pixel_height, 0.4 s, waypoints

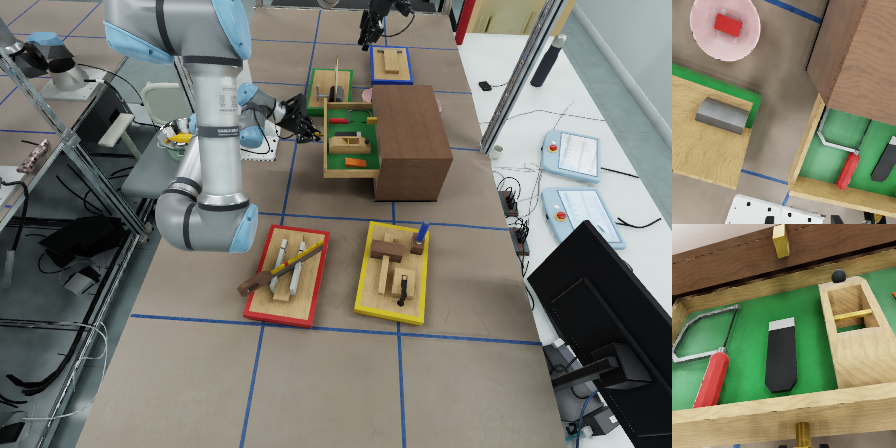R -60 862 1002, 69 69 20, 2 26 -97, 25. L 106 643 1231, -35 93 -12, 29 -2 -96, 42. Camera 1006, 1 82 57, 100 -1 0

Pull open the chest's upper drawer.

R316136144500501500479 L363045363501499501501
